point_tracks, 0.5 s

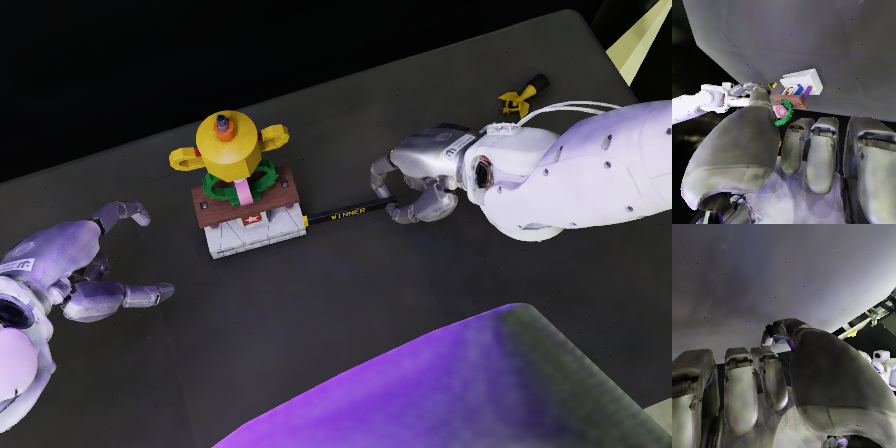R 66 -27 803, -46 51 73, 29 86 -42, 4, tips -25 -90 193, -21 -98 190, -14 -76 99, 6 -79 90, 22 -88 79. L -209 42 667, 49 18 86, -41 -82 41, 78, tips -56 54 198, -54 145 199, -18 73 100, 1 74 93, 22 80 85. Camera 789, 0 -38 -93
0: (438.3, 149.6, 0.716)
1: (382.6, 196.3, 0.808)
2: (388.5, 211.6, 0.798)
3: (-0.025, -0.090, 0.193)
4: (-0.021, -0.098, 0.190)
5: (-0.014, -0.076, 0.099)
6: (0.006, -0.079, 0.090)
7: (0.022, -0.088, 0.079)
10: (49.1, 246.1, 0.564)
11: (134.0, 225.8, 0.687)
12: (159.4, 300.7, 0.647)
13: (-0.056, 0.054, 0.198)
14: (-0.054, 0.145, 0.199)
15: (-0.018, 0.073, 0.100)
16: (0.001, 0.074, 0.093)
17: (0.022, 0.080, 0.085)

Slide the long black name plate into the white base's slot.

0: (444.6, 152.7, 0.743)
1: (388.7, 194.9, 0.835)
2: (393.4, 207.6, 0.828)
3: (-0.025, -0.089, 0.193)
10: (63.3, 239.3, 0.597)
11: (145.5, 217.5, 0.718)
12: (168.2, 293.3, 0.678)
